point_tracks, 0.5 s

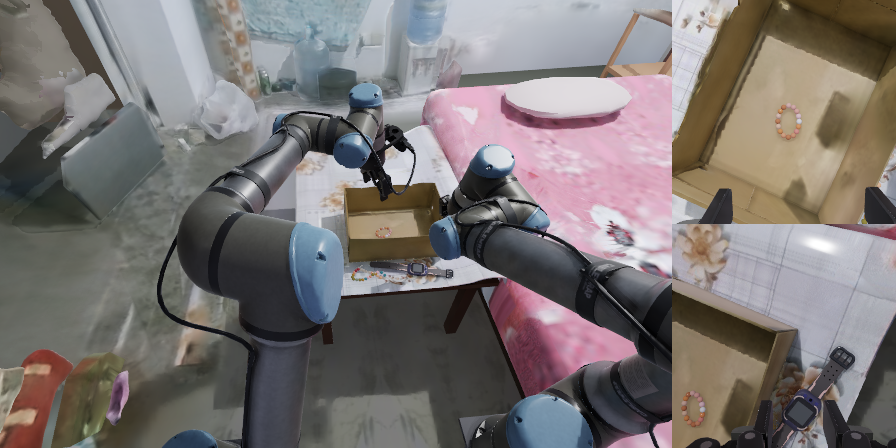R 313 21 952, 4 47 88, 43 79 -44, 36. L 115 -98 1011, 18 60 78, 47 64 -60, 87. Camera 909, -3 -68 -74
0: (463.1, 209.3, 0.846)
1: (444.7, 223.5, 0.964)
2: (456.6, 239.9, 0.940)
10: (371.4, 159.7, 0.918)
11: (385.9, 201.5, 0.979)
12: (366.0, 180.0, 1.044)

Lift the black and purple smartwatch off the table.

0: (458.3, 215.8, 0.868)
1: (442.2, 229.6, 0.986)
2: (452.0, 246.5, 0.959)
10: (371.4, 159.7, 0.918)
11: (386.0, 201.5, 0.979)
12: (366.0, 179.9, 1.044)
